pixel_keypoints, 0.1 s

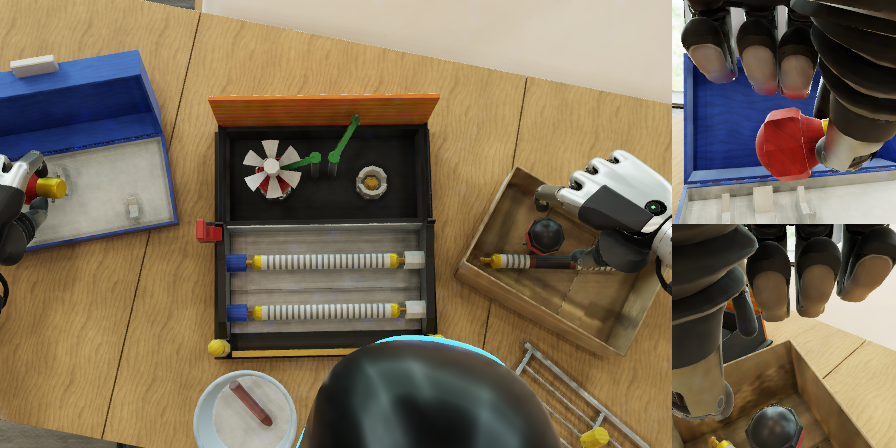R 210 6 749, -25 31 92, 52 84 -15, 43, tips -14 -78 138, -14 -135 140, 0 -89 87, 13 -92 84, 29 -94 79. L -278 -34 777, 23 -17 96, 0 -98 -18, 17, tips -6 89 141, -8 118 144, 3 86 87, 16 91 87, 32 92 84. Camera 879, 3 -16 -99

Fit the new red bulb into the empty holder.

R806440500708464501749557500t500499500i500500500m500500500 L128473496202428499203459495t500500500
